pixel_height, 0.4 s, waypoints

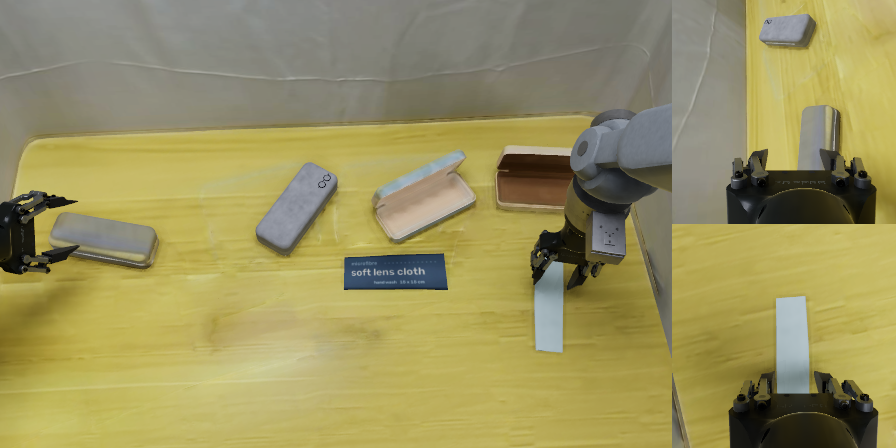R 324 985 428, -2 100 -9, -99 -1 16, 48. L -369 888 476, 42 71 57, -4 64 -76, 64. Camera 1012, 0 88 47, 100 0 0

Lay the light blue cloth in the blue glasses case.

R550287014500500500501 L074225124500500500499
